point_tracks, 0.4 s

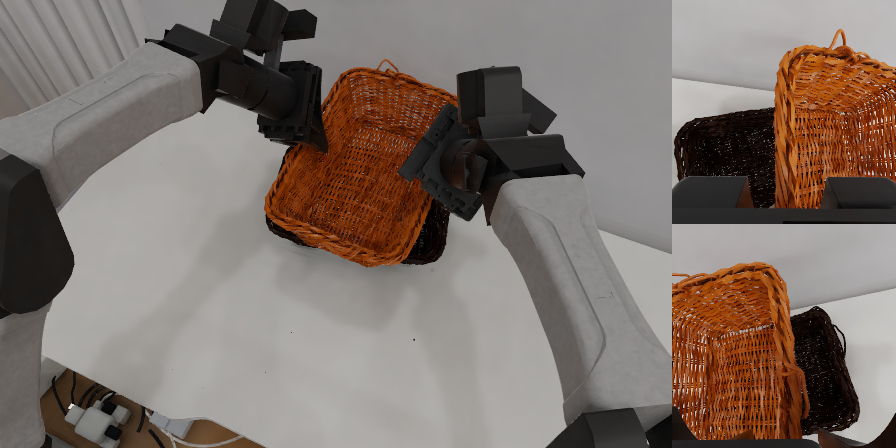R 116 -47 685, -7 -15 99, 82 55 15, 56. L -26 -110 729, 57 9 82, 81 13 -57, 13. Camera 802, 0 -52 -85
0: (449.0, 197.9, 0.567)
1: (400.4, 172.7, 0.680)
2: (445.3, 204.6, 0.691)
10: (259.6, 126.9, 0.631)
11: (326.8, 147.7, 0.720)
12: (308.4, 146.7, 0.739)

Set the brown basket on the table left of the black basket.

0: (478.8, 210.0, 0.496)
1: (418.6, 178.7, 0.608)
2: (468.3, 214.2, 0.620)
10: (257.6, 124.9, 0.627)
11: (321.9, 145.0, 0.720)
12: (310.8, 144.5, 0.731)
